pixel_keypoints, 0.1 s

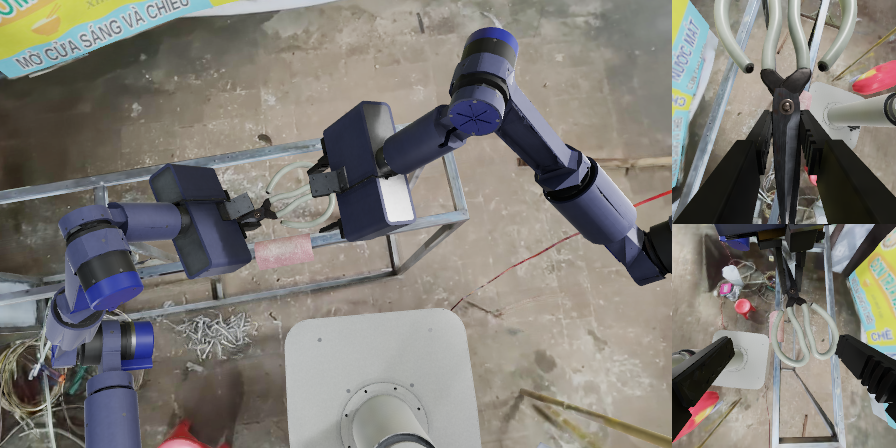R -19 -34 736, -53 26 81, -20 -96 17, 76. L -132 -8 816, 46 -3 89, 42 89 -19, 19. Camera 1952, 0 -18 -98

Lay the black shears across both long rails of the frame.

R536421504493518503479415504 L361500551409494553401480548
